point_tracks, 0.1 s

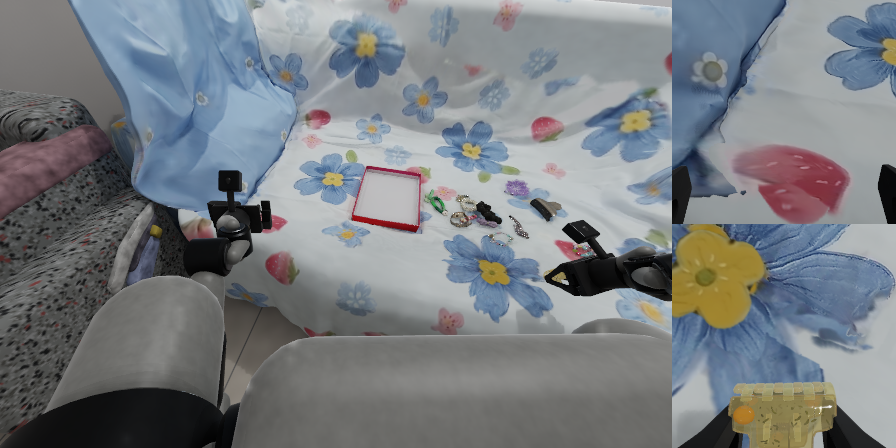R 507 122 588, -13 27 95, 96 -20 18, 36. L -219 -46 644, -2 -42 91, 100 -1 2, 89. Base. Camera 617, 1 -69 -72
0: (619.1, 272.6, 0.473)
1: (547.3, 280.1, 0.582)
2: (567.1, 274.4, 0.593)
10: (232.3, 225.9, 0.535)
11: (270.7, 205.6, 0.645)
12: (227.1, 205.8, 0.643)
base: (0.000, 0.000, 0.000)

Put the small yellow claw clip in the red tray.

0: (619.2, 272.6, 0.473)
1: (553.8, 278.2, 0.586)
2: (560.8, 276.2, 0.589)
10: (232.4, 226.0, 0.535)
11: (270.7, 205.6, 0.645)
12: (227.1, 205.8, 0.643)
base: (0.009, 0.000, 0.000)
